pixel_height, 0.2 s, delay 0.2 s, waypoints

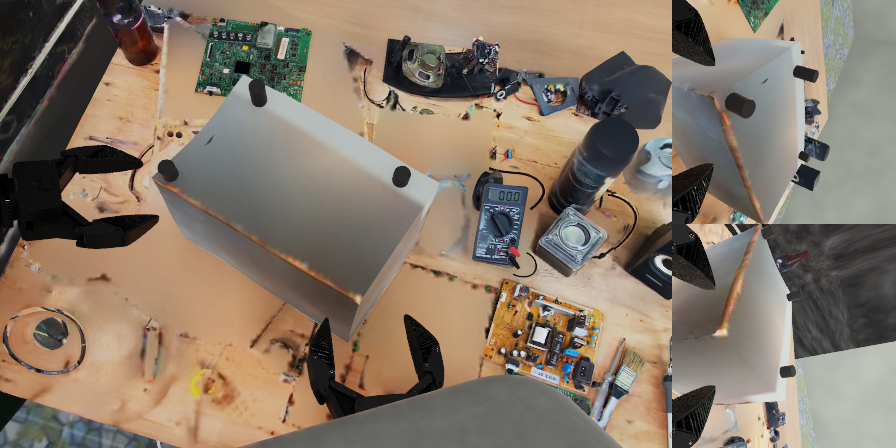R 35 767 182, -14 27 95, 98 20 9, 92. L -229 773 342, 89 37 26, 37 -27 -89, 92. Camera 975, 0 93 36, 100 0 0

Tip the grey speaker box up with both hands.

R356310203500502500501 L160182204499501499500
